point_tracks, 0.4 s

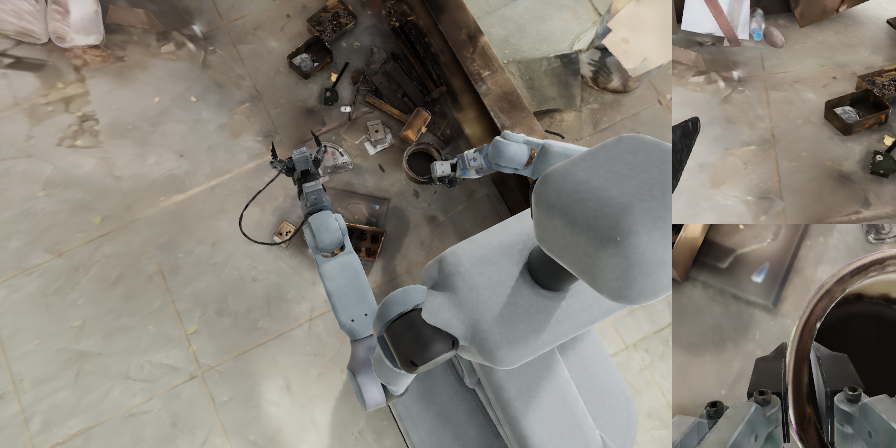R 257 -130 1333, -57 16 81, -18 -98 6, 13. L -115 -228 1151, -31 -84 45, 95 -31 9, 101. Camera 1439, -1 -21 -98
0: (453.5, 170.4, 1.236)
1: (423.1, 186.0, 1.332)
2: (421.0, 175.2, 1.334)
10: (304.5, 172.2, 1.097)
11: (314.0, 129.0, 1.156)
12: (268.9, 142.6, 1.146)

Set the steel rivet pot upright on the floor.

0: (425.7, 187.9, 1.316)
1: (399.7, 203.3, 1.410)
2: (397.5, 197.4, 1.412)
